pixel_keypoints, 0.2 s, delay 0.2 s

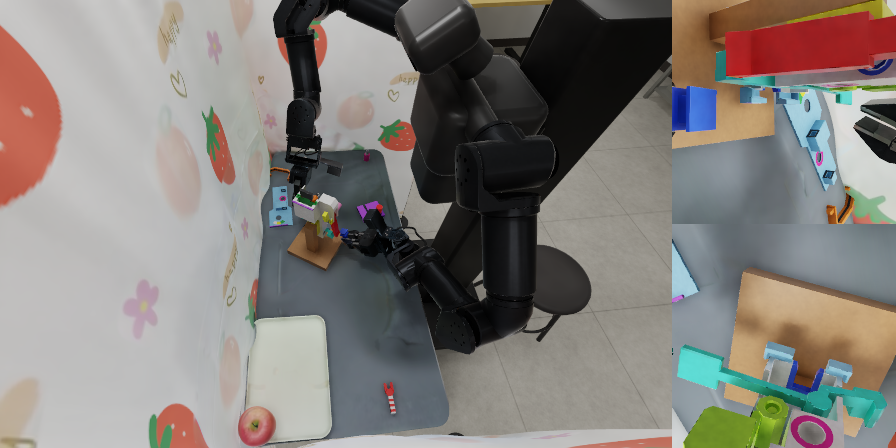R -129 -74 1051, -17 84 51, -16 49 -86, 14. L 38 50 1054, -77 -6 63, 48 -71 51, 17. Camera 956, 0 -56 -83

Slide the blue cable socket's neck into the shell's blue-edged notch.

R461415493458463491456467499 L533516547503502526501509534
